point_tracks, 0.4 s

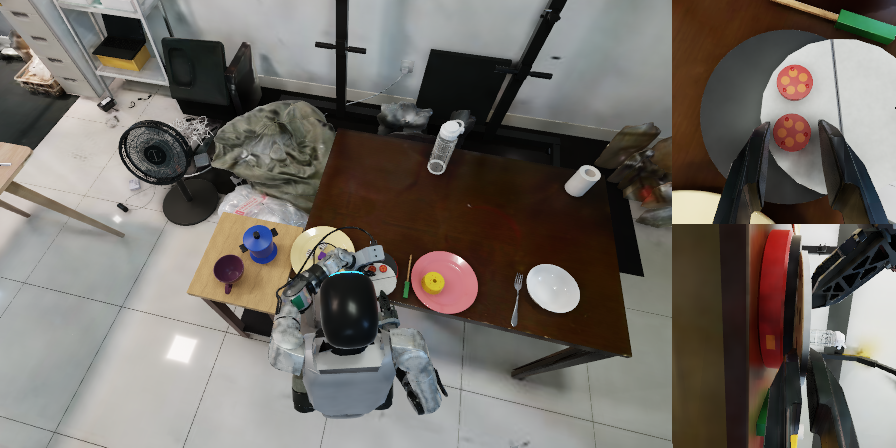R 151 228 1165, -13 -81 57, -2 -57 -82, 5. L 122 151 1197, 70 29 65, 11 86 -50, 33. Camera 1163, 0 -49 -87
0: (390.2, 330.1, 1.096)
1: (381.9, 295.6, 1.175)
2: (382.5, 292.5, 1.155)
10: (348.0, 261.0, 1.119)
11: (373.5, 276.5, 1.184)
12: (371.1, 261.8, 1.210)

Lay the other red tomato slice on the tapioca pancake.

0: (390.2, 330.1, 1.096)
1: (381.9, 295.3, 1.173)
2: (382.5, 292.7, 1.156)
10: (347.1, 260.2, 1.111)
11: (373.0, 276.2, 1.175)
12: (370.5, 261.3, 1.202)
